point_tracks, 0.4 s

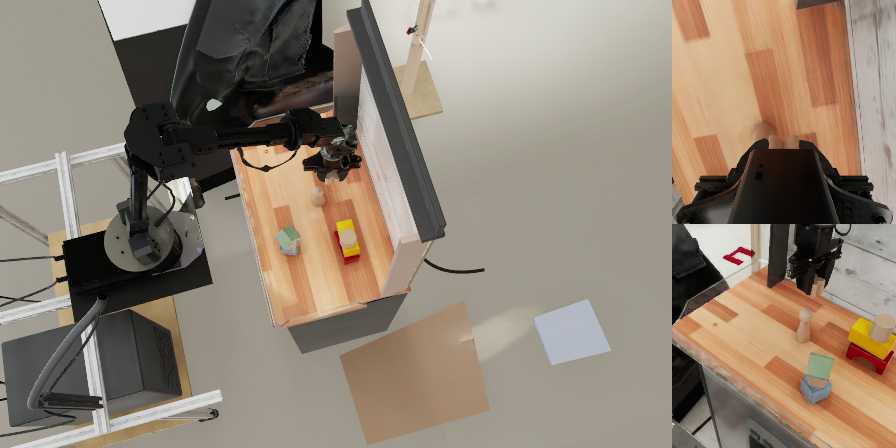R -8 -91 1085, -2 32 95, 100 -6 4, 25. Camera 1095, 0 -31 -95
0: (332.7, 143.9, 0.971)
1: (319.3, 174.1, 1.084)
2: (344.3, 172.7, 1.086)

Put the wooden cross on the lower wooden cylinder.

0: (341.0, 170.7, 0.920)
1: (331.4, 200.0, 1.033)
2: (350.3, 195.9, 1.035)
